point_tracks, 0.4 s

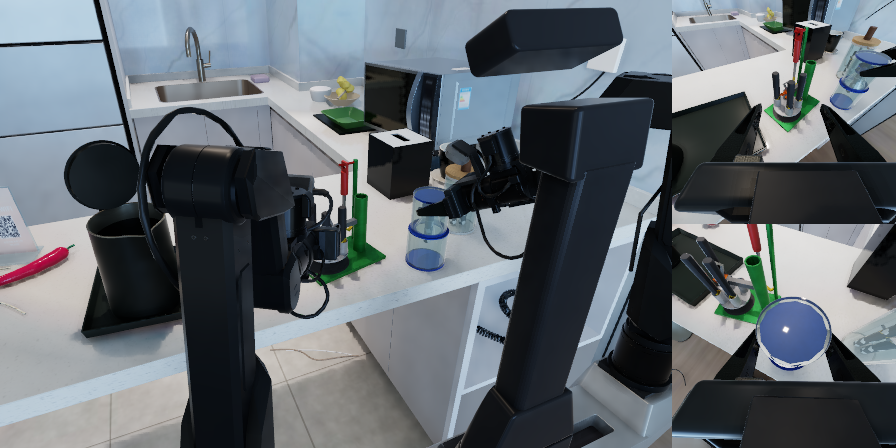R 193 -38 877, -66 15 74, 65 -37 66, 75. L -41 5 743, 16 -29 94, 99 8 -14, 79. Camera 533, 0 -87 -49
0: (486.1, 193.0, 0.789)
1: (419.3, 213.3, 0.846)
2: (443.2, 197.1, 0.909)
10: (294.4, 251.4, 0.630)
11: (340.8, 229.1, 0.736)
12: (283.9, 224.4, 0.750)

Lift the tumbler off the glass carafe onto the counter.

0: (490.4, 167.3, 0.765)
1: (423.3, 188.9, 0.826)
2: (444.2, 176.1, 0.880)
10: (294.4, 251.3, 0.630)
11: (340.9, 229.1, 0.736)
12: (283.9, 224.4, 0.750)
